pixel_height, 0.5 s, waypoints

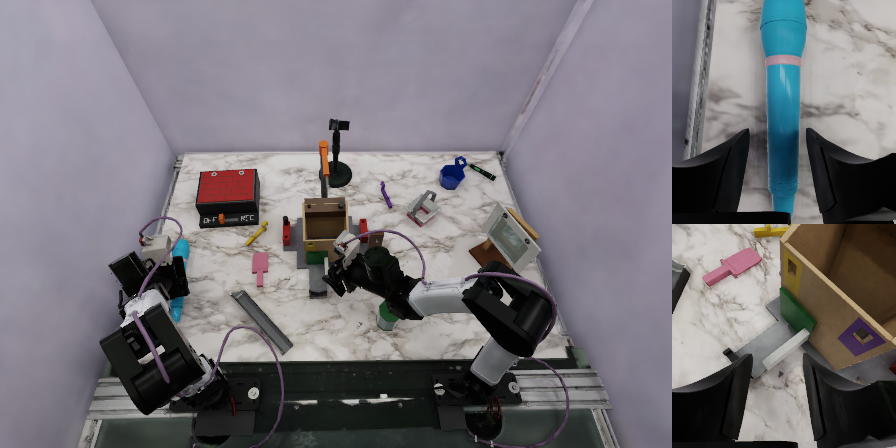R 4 870 442, -76 35 54, 58 -1 82, 49. L -416 911 421, -12 69 72, 99 0 17, 55. Camera 954, 1 83 56, 100 -2 0

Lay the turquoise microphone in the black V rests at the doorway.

R332270082500500499501 L177281025501502500501
